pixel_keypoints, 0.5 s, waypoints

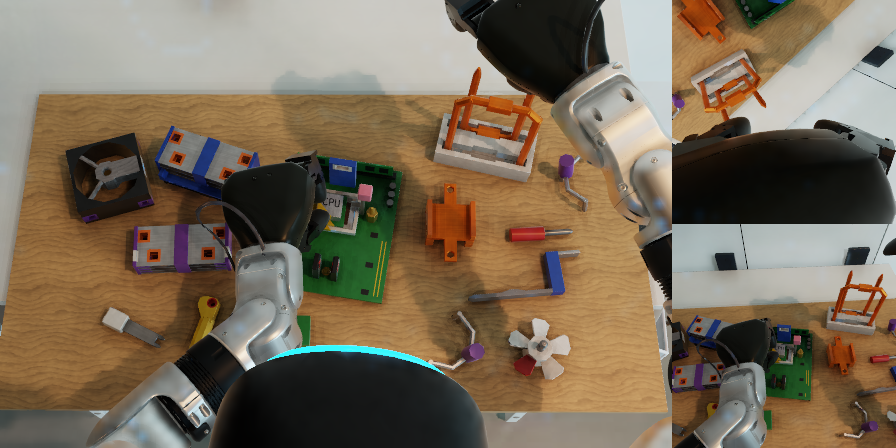R 130 -150 721, -21 -3 98, -74 -65 -18, 50, tips -32 53 137, -33 111 128, -56 40 57. L -21 -19 891, 35 4 93, -1 -100 5, 6, tips -2 77 128, 3 89 131, 43 42 57. Camera 859, -1 -38 -92

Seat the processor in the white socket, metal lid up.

R719192500685281501622189499t500500500 L434465499483460499482492499t500499500i500501500
